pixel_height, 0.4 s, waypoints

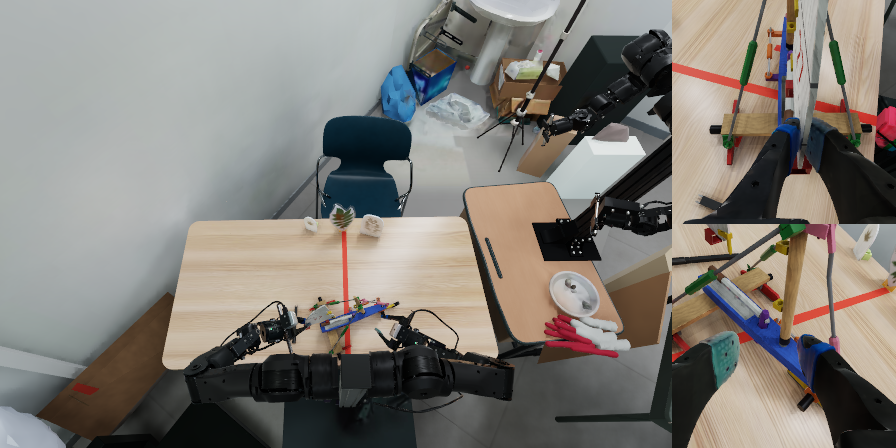R 152 1164 290, -78 34 53, 48 -23 85, 37. L -81 1163 289, 86 41 30, 33 0 -94, 3. Camera 1329, 1 87 50, 100 -1 0

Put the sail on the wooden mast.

R378320164501505504501 L311323165500500500497
